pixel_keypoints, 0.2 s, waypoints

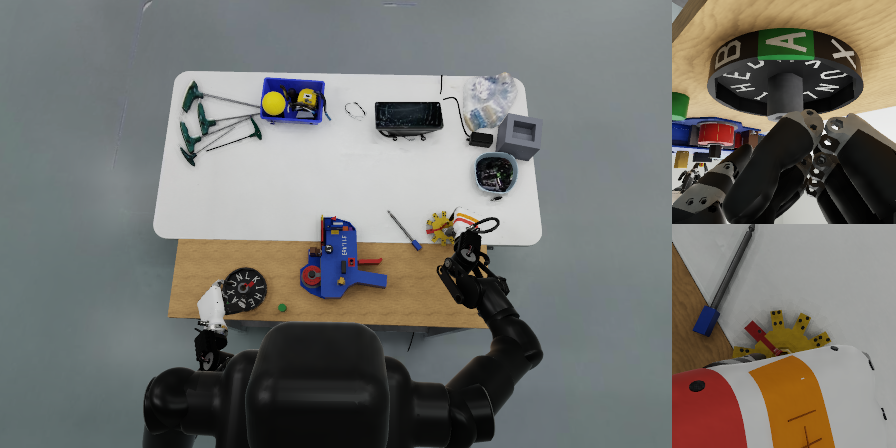R 329 2 1309, -43 -1 90, 54 -81 24, 30, tips -41 126 185, -43 177 202, -46 125 145, -65 132 133, -87 137 128. L -277 186 1237, 53 -34 78, -72 -66 20, 44, tips 35 99 196, 38 176 208, 41 119 149, 61 124 139, 84 127 136. Camera 1306, 0 -29 -96

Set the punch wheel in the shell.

R638502502606510502612493501t500500500i500500500l500500500 L369631500393585501410613499t500500500i500499500m500500500
